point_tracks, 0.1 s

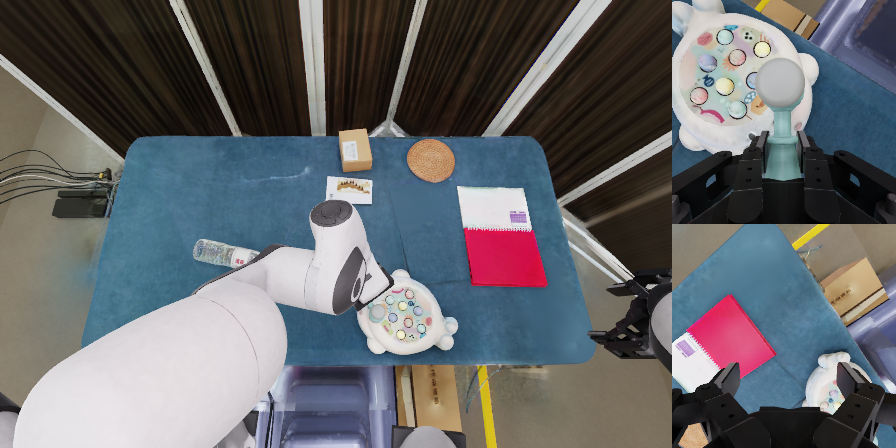R 461 153 518, -2 31 95, -59 77 -26, 85. L 68 176 735, 23 60 77, -82 54 -18, 25. Camera 867, 1 -34 -94
0: (683.0, 310.4, 0.404)
1: (615.8, 288.1, 0.531)
2: (594.1, 339.9, 0.504)
10: (355.0, 273.2, 0.642)
11: (356.6, 301.9, 0.731)
12: (371.3, 291.1, 0.739)

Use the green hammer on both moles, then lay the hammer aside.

0: (682.8, 310.4, 0.404)
1: (615.7, 288.1, 0.531)
2: (594.0, 339.8, 0.504)
10: (329.1, 272.7, 0.648)
11: (334.8, 303.1, 0.731)
12: (342.7, 299.9, 0.733)
